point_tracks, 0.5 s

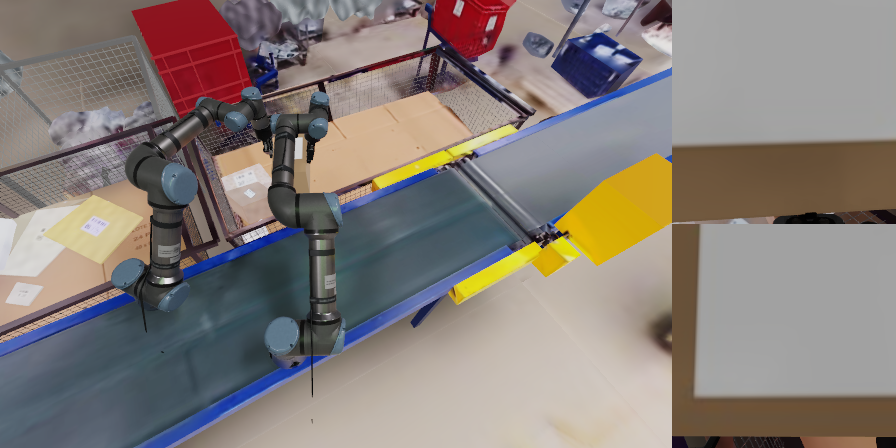R -132 -323 1466, -22 56 80, -3 -82 57, 88. L -302 -323 1453, 11 62 78, 4 78 -63, 0. Camera 1628, 0 -53 -85
0: (312.4, 136.6, 1.371)
1: (308.1, 164.4, 1.435)
2: (308.6, 148.8, 1.497)
10: (264.7, 134.2, 1.360)
11: (271.9, 157.0, 1.447)
12: (272.3, 154.3, 1.459)

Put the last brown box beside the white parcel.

0: (311.2, 153.3, 1.515)
1: (309.4, 178.4, 1.578)
2: (306.5, 163.9, 1.639)
10: (270.4, 154.6, 1.488)
11: (277.6, 174.7, 1.573)
12: (277.3, 172.3, 1.586)
